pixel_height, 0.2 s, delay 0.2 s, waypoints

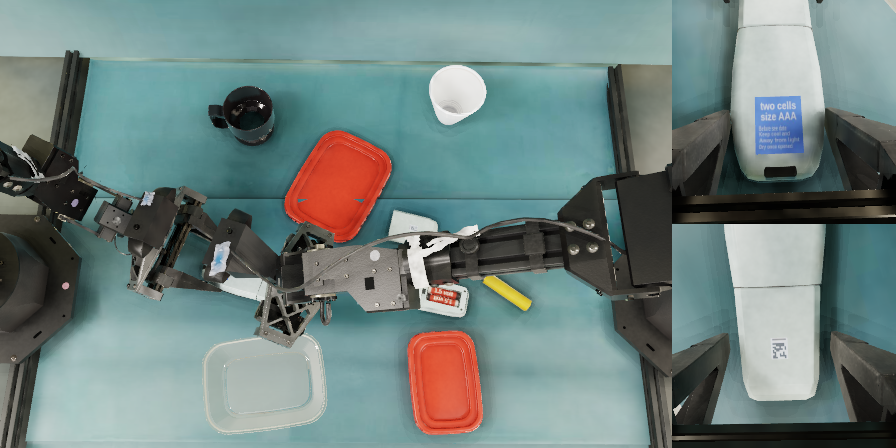R -72 809 150, -27 96 10, 35 0 94, 57. L -161 817 181, 76 58 -28, -34 -1 -94, 52. Camera 835, 0 96 29, 100 0 0

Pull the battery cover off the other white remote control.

R284290026499501500443 L222269016500501499460
